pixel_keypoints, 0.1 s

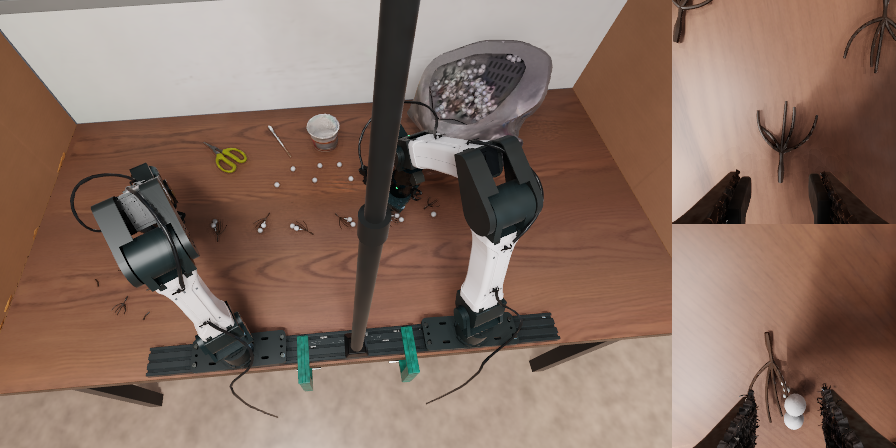R 145 -47 988, -7 44 90, 61 -69 39, 27. L -419 50 949, -32 46 83, 12 -85 51, 27. Camera 879, -2 -51 -86

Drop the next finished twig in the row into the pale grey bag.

R561432498545481495555459500 L329496500334520498328540502
